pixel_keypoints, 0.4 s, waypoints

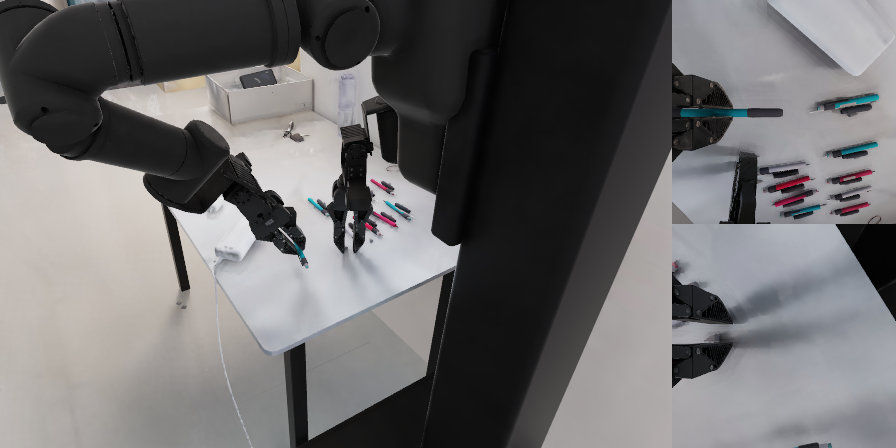R 23 50 1041, -2 84 54, -100 2 -6, 22. L -83 45 967, 36 49 80, 83 -55 -4, 11. Camera 617, 1 -84 -54

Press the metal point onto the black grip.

R512463502520532502500534501 L434490501464528501456536500
